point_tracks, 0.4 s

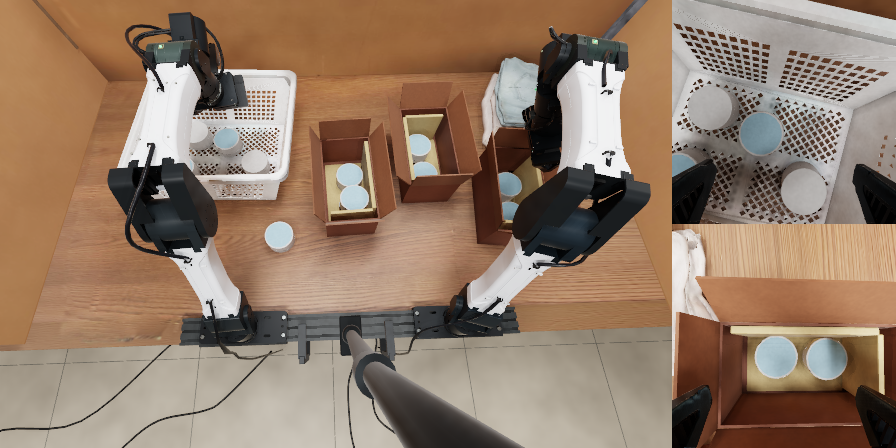R 444 -158 673, 43 36 83, -6 93 -37, 90. L -269 -285 738, -8 -12 99, 98 -19 6, 90. Camera 790, 0 -34 -94
0: (551.1, 113.6, 0.573)
1: (538.5, 129.3, 0.693)
2: (548.0, 172.5, 0.652)
10: (204.8, 86.7, 0.619)
11: (245.0, 98.9, 0.741)
12: (198.2, 106.6, 0.734)

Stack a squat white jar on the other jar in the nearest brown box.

0: (551.1, 113.5, 0.573)
1: (538.5, 129.2, 0.693)
2: (548.0, 172.7, 0.652)
10: (198.5, 98.7, 0.660)
11: (234.1, 107.2, 0.785)
12: (190.3, 120.7, 0.772)
